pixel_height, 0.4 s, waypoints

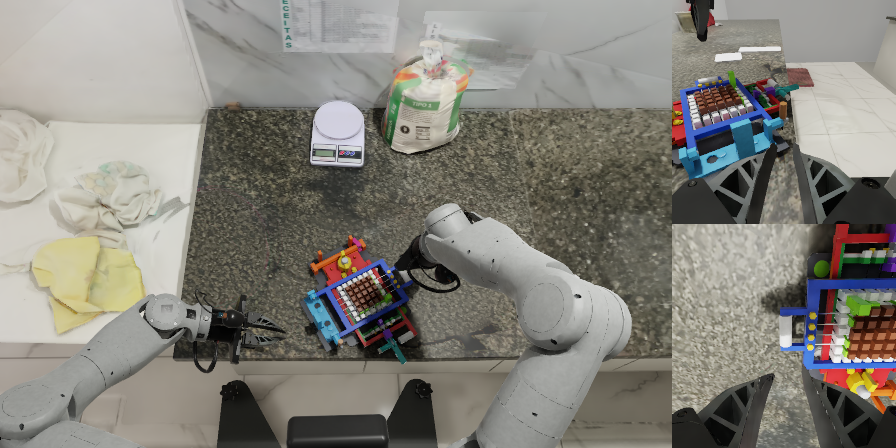R 200 1095 486, -13 97 23, -87 0 -49, 28. L -103 1124 320, 92 38 -2, -2 0 -100, 18. Camera 1236, 2 88 47, 100 -2 0

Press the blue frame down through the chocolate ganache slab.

done
